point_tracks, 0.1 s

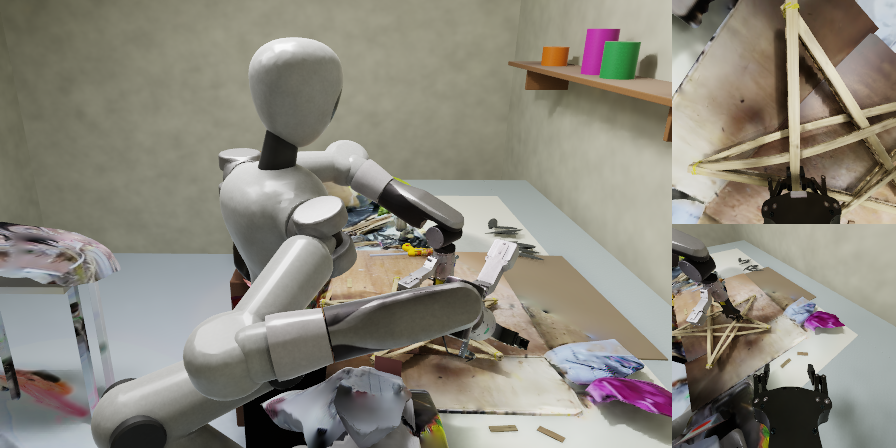R 303 207 995, 50 32 80, 79 22 -58, 69. L 284 263 1465, 2 94 35, -68 -25 69, 15. Camera 818, 0 -94 -35
0: (481.3, 324.8, 0.899)
1: (477.0, 327.6, 1.021)
2: (523.5, 344.2, 0.969)
10: (442.6, 280.7, 1.423)
11: (435.1, 318.0, 1.477)
12: (445.5, 322.7, 1.452)

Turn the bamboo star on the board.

10: (441.2, 282.2, 1.419)
11: (436.0, 320.2, 1.469)
12: (441.5, 323.3, 1.454)
